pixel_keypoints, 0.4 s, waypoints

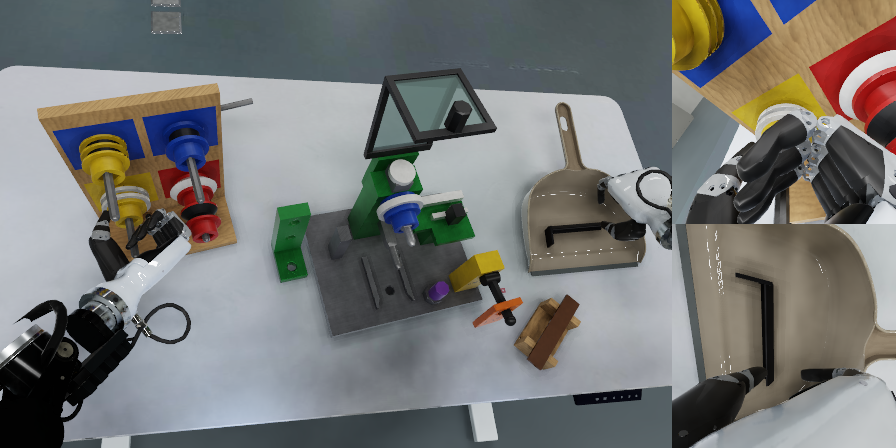R 466 -21 873, -25 16 96, -11 -98 13, 30, tips -33 98 197, -38 153 215, -44 110 161, -64 116 153, -85 122 146. L -286 -8 690, -56 -60 57, 68 5 73, 51, tips 39 99 193, 42 182 205, 46 120 151, 68 124 144, 89 128 137. Camera 762, 18 -40 -90

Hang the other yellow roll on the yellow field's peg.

R824461500767505500762460500t500500500i500499500 L330605483324517488269514481t500501500i500499500l500500500
